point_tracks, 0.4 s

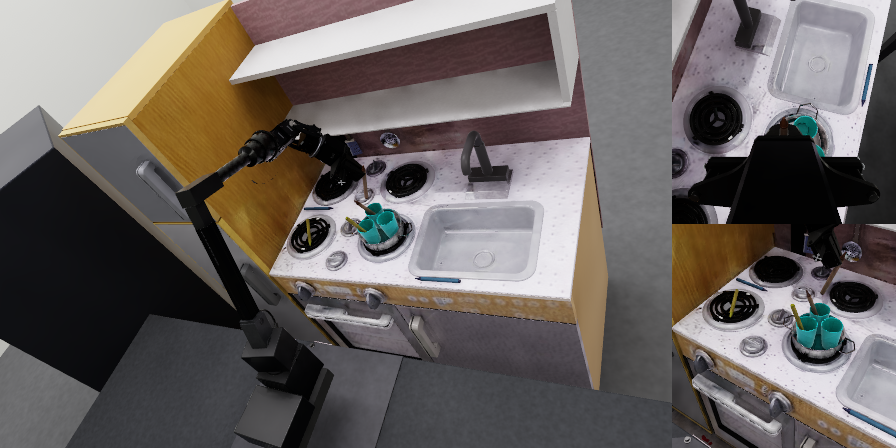R 42 -101 963, 82 44 38, -11 76 -64, 7. Camera 749, -44 -63 -64
0: (306.8, 142.7, 0.918)
1: (357.8, 168.5, 0.972)
2: (356.7, 177.7, 0.954)

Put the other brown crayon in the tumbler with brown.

0: (315.1, 153.9, 0.937)
1: (364.5, 180.9, 0.987)
2: (363.6, 187.6, 0.974)
